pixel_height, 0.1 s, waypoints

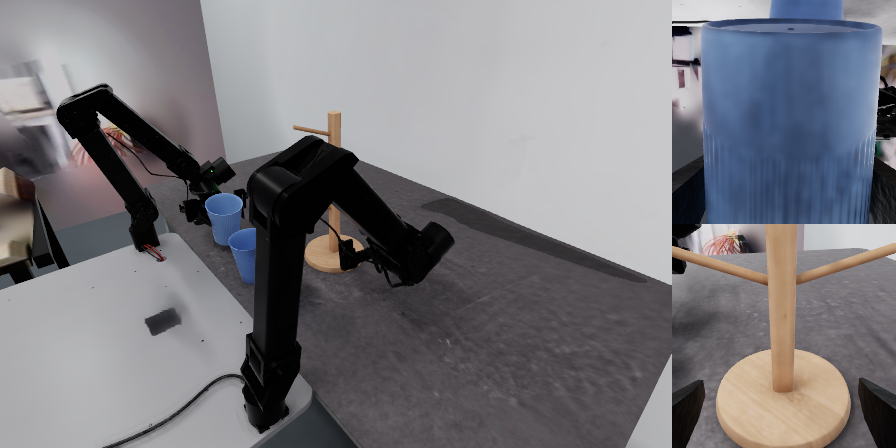R 51 438 665, -48 21 85, 87 1 49, 87. L -267 438 756, 55 14 -82, 83 3 56, 76. Camera 554, 0 52 86, 100 0 0

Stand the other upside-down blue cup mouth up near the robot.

R359238117500501500501 L226221105500501498489
